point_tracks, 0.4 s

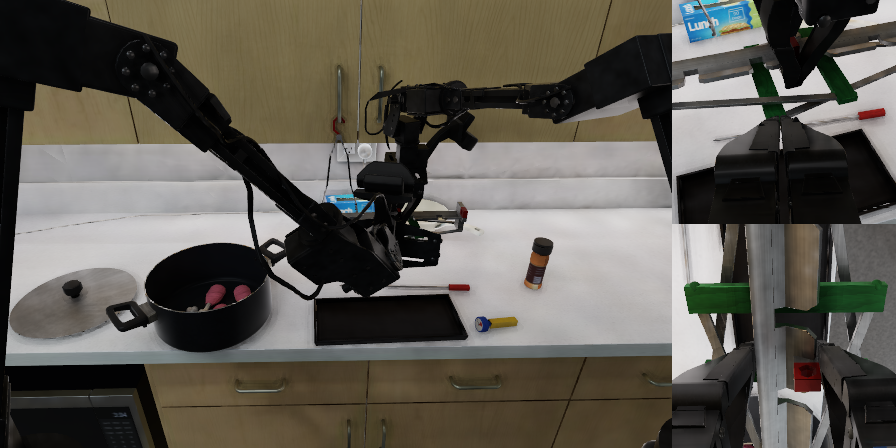R 107 -7 752, 0 88 47, 5 47 -88, 33. L 81 14 661, 20 -20 96, 98 11 -18, 0. Camera 591, 0 -88 -47
0: (401.0, 155.7, 0.695)
1: (393.5, 213.4, 0.775)
2: (398.8, 227.2, 0.729)
10: (380.1, 253.6, 0.546)
11: (393.9, 233.7, 0.659)
12: (381.2, 232.3, 0.663)

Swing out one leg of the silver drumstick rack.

0: (401.1, 155.8, 0.695)
1: (395.1, 217.5, 0.761)
2: (397.1, 222.7, 0.743)
10: (378.9, 253.6, 0.572)
11: (393.2, 234.6, 0.685)
12: (381.0, 233.2, 0.688)
